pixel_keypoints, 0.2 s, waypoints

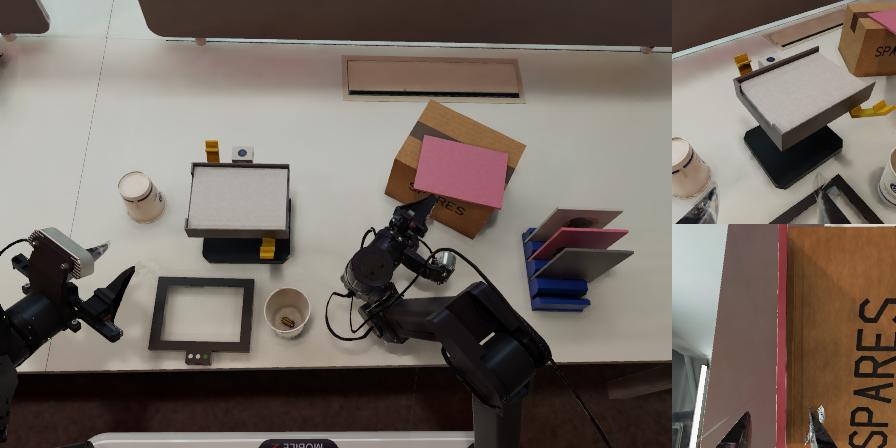R 152 -30 924, 66 -67 34, -5 41 91, 29. L -285 42 740, 50 -53 68, 82 54 -19, 49. Camera 957, 6 -41 -91

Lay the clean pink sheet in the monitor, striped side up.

R547549499595463497589484502 L210633498308569499266525500
